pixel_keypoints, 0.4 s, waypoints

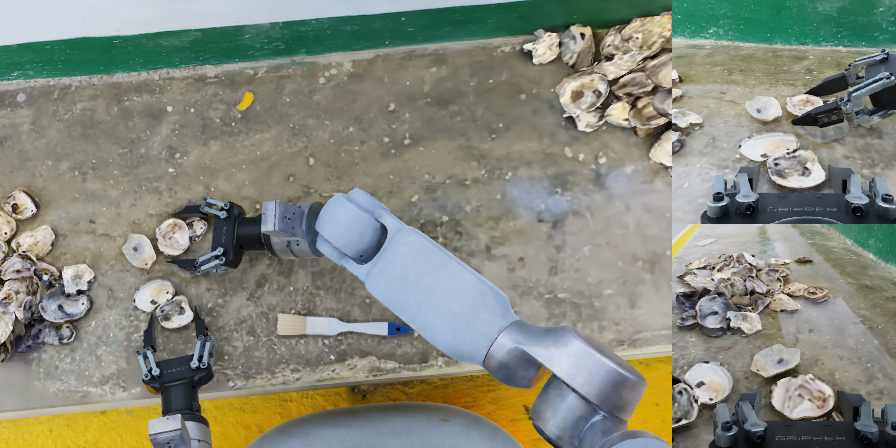R -238 22 1222, -88 6 46, 6 -97 22, 67. L -232 130 1197, -18 -74 65, 98 -20 5, 61. Camera 1207, 0 -22 -98

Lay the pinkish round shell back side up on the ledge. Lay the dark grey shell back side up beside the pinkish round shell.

R405516502337539507339505497 L345744503350633502332638504
